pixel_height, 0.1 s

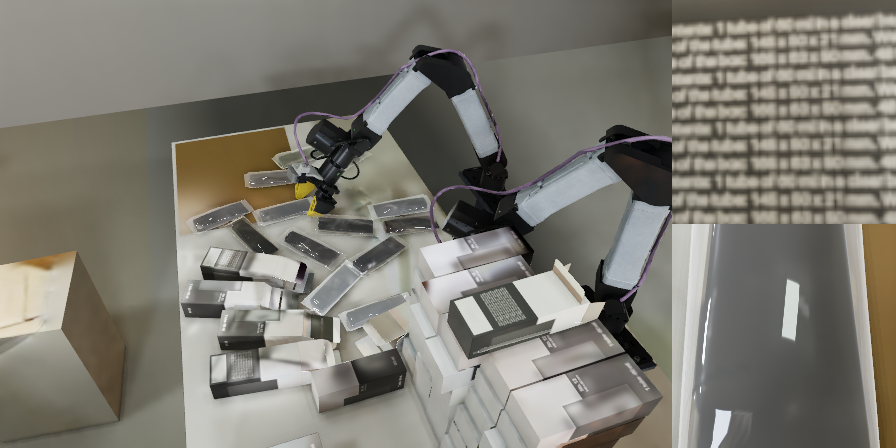R -78 844 994, -60 75 -29, -43 1 90, 73. L 244 843 658, -42 84 -33, -52 7 85, 83. Camera 859, 0 68 74, 100 0 0

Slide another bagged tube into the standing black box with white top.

R306204015500500500499 L447304021505501504501
